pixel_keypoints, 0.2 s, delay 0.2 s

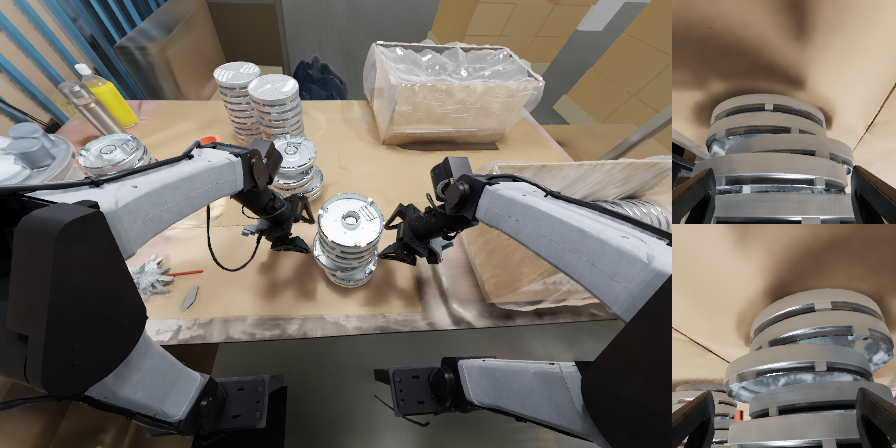R 121 39 519, -57 33 75, -26 79 -55, 79. L -68 27 521, 53 50 68, 8 -83 55, 79. Camera 548, 3 -54 -84

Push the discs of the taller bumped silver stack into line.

R596502499553499502548555495 L435475500474489504468547496
